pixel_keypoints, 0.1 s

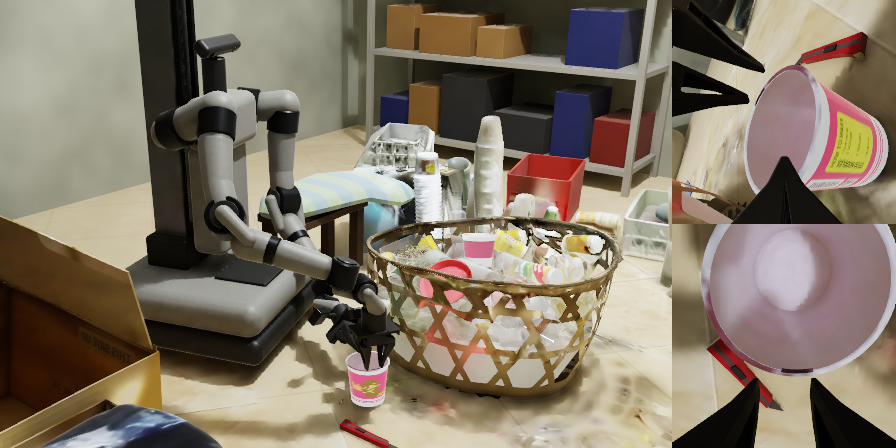R 86 318 1674, 1 96 29, 94 -11 33, 32. L 55 301 1771, 34 58 -74, -55 76 34, 0. Camera 996, 0 -94 -34

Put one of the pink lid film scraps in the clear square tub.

R539635502527711501551704503 L506636500521691500525682500
